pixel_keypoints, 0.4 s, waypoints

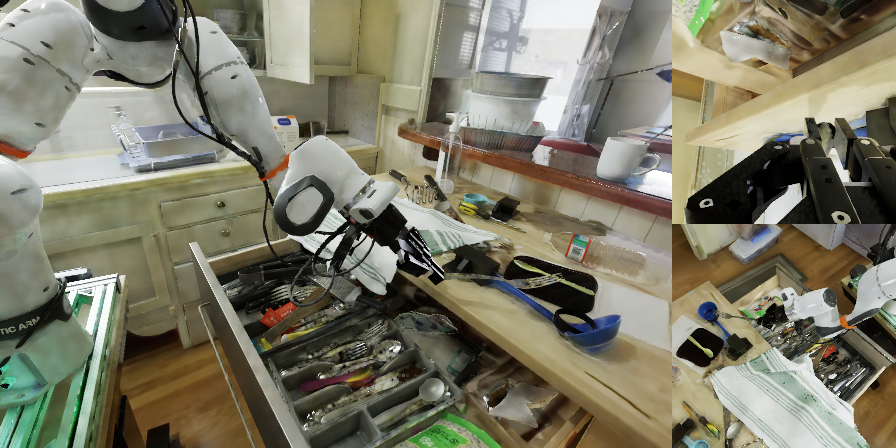R 190 96 627, 72 69 10, 29 -42 86, 18. Camera 417, 4 -89 -45

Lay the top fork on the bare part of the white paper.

R667498383709574421701568402
